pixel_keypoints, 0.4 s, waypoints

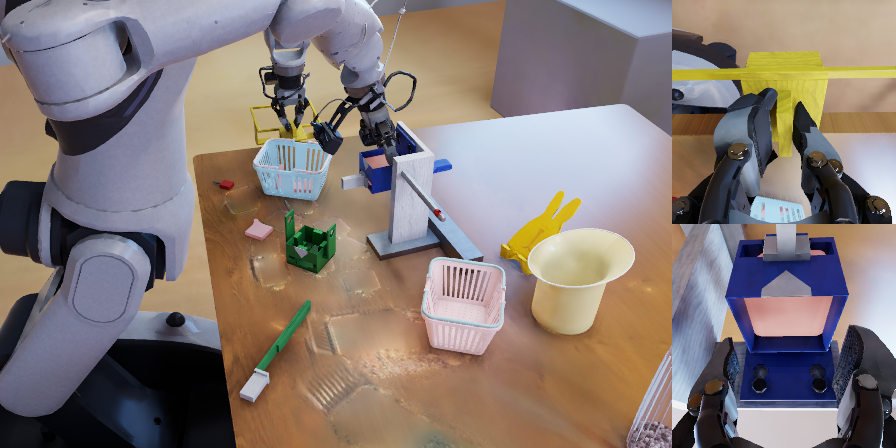R 95 -143 1312, 26 72 64, -34 -55 76, 75. L -113 -251 1706, 0 81 59, 97 -15 20, 11. Camera 822, 0 -81 -59

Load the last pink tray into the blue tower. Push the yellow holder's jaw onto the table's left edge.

R534316500559410498538375502 L455290499460354499453355500
